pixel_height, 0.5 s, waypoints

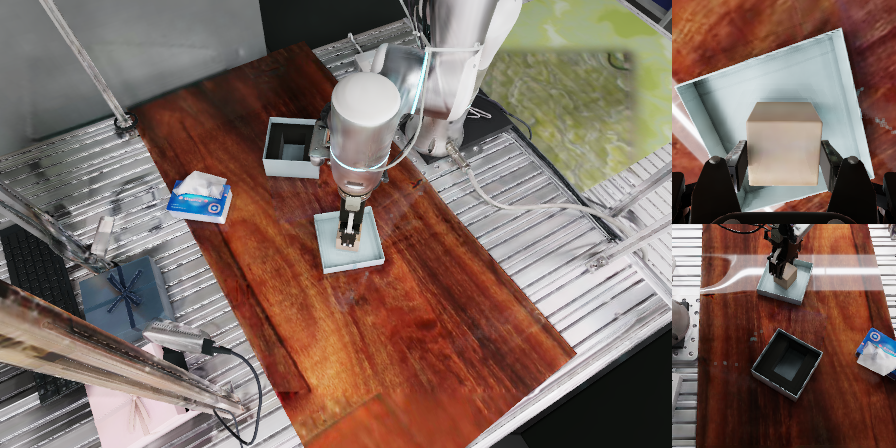R 54 825 409, 0 100 0, 13 0 99, 56. Camera 893, 2 89 46, 100 -3 0

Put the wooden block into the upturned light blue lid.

R349231063500500500483
